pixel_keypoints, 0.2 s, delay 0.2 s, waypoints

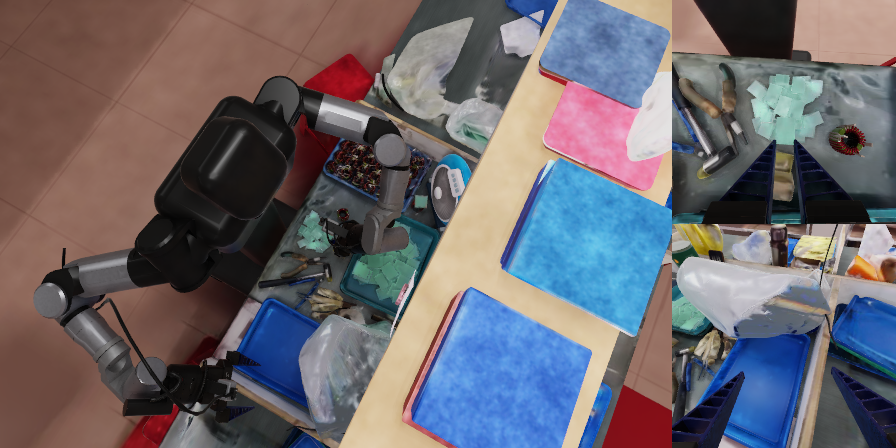R -217 430 1061, 81 24 53, -11 96 -25, 103. L -10 44 1332, -54 -3 84, 40 -89 22, 23. Camera 1375, 0 -25 -97

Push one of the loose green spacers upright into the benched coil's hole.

L519507494501507496499521497
